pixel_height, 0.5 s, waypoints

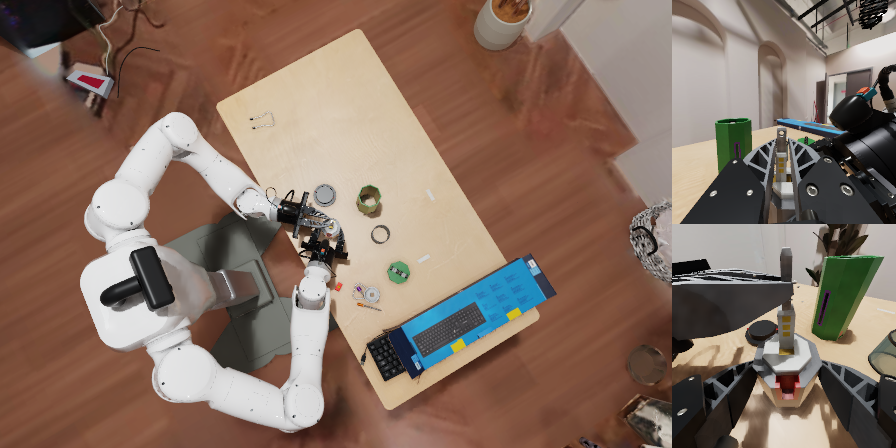R -16 1365 173, 22 49 84, 97 0 -25, 60. L -21 1285 186, 97 -10 -24, -24 -1 -97, 12. Camera 1407, 0 99 14, 100 0 0

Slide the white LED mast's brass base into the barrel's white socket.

R331229042500500500486 L328225121500500500488
